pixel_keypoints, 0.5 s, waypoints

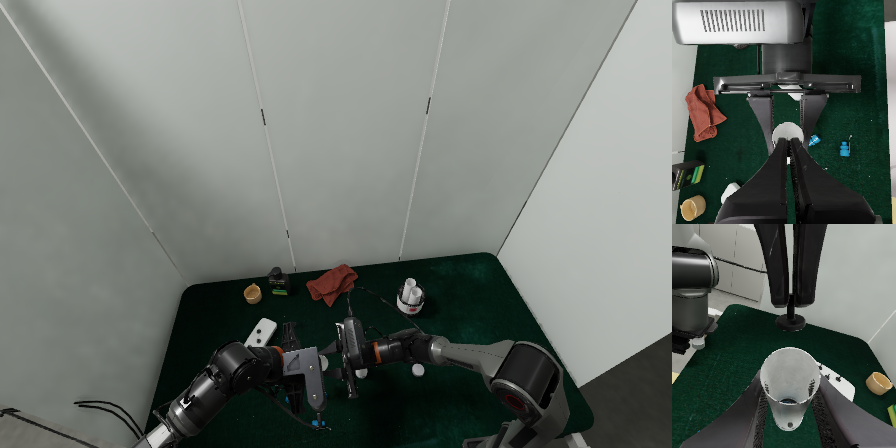R -43 333 726, -96 25 13, -17 -88 44, 31. L -46 299 657, 50 30 81, 17 89 -43, 2. Camera 975, -3 -70 -71

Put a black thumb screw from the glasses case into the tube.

R531694500483716510482702491 L451713548485711544483700539
